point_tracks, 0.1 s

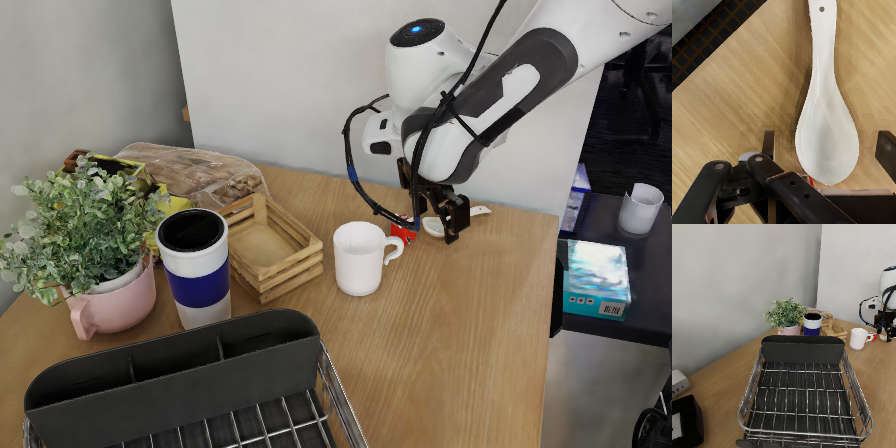R 156 1 1107, 17 68 71, 52 55 -65, 74. Camera 736, 0 -76 -64
0: (430.5, 167.4, 1.021)
1: (418.6, 208.1, 1.138)
2: (455.6, 241.8, 1.076)

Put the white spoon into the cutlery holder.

0: (430.4, 170.4, 1.025)
1: (418.4, 210.7, 1.141)
2: (455.2, 244.3, 1.080)
